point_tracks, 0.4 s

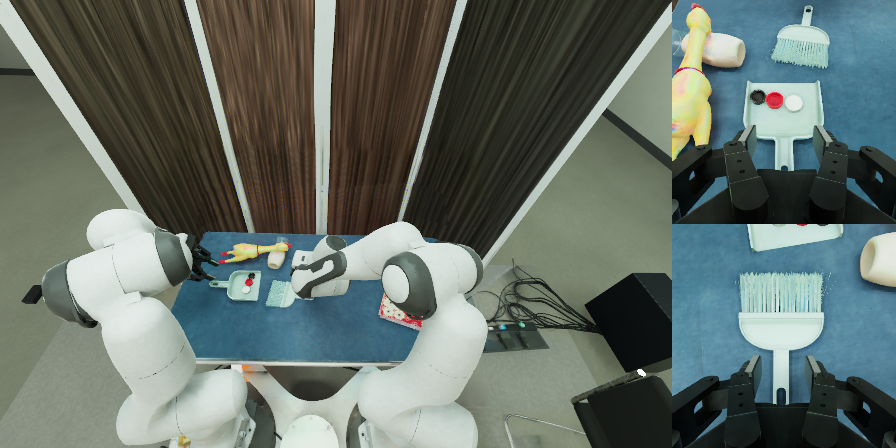R -136 242 1115, -42 56 71, 12 -74 66, 40. L -467 176 1089, 62 49 61, 5 75 -66, 51. Camera 1082, 3 -66 -75
0: (312.0, 272.8, 1.030)
1: (299.3, 293.4, 1.096)
2: (302.4, 279.8, 1.135)
10: (182.8, 257.0, 1.015)
11: (210.5, 278.6, 1.066)
12: (214.9, 262.5, 1.112)

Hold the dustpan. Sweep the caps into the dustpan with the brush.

0: (312.3, 269.5, 1.011)
1: (299.3, 290.8, 1.076)
2: (302.4, 277.1, 1.116)
10: (183.0, 256.7, 1.016)
11: (210.6, 278.4, 1.066)
12: (215.0, 262.3, 1.113)
